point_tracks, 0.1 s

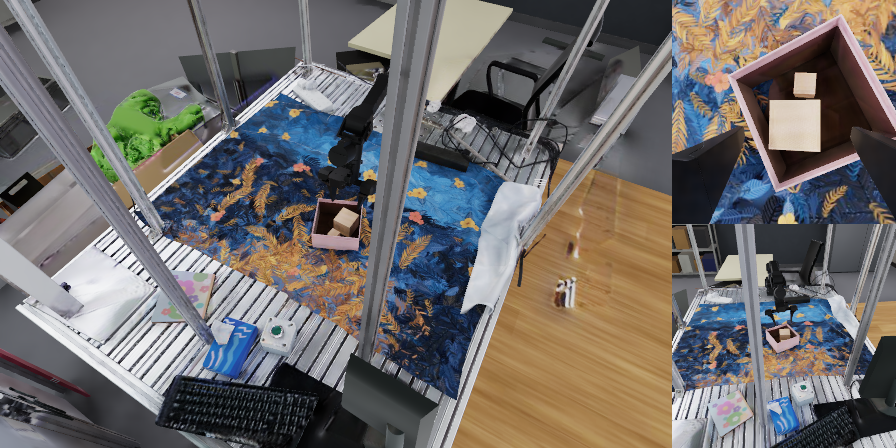R 30 -67 1185, -10 87 47, -84 -33 42, 86. Camera 1030, 0 -60 -80
0: (350.7, 165.0, 1.128)
1: (360.9, 207.5, 1.163)
2: (331.5, 196.9, 1.207)

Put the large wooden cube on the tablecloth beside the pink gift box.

0: (350.4, 168.3, 1.131)
1: (358.5, 209.8, 1.169)
2: (333.1, 200.6, 1.208)
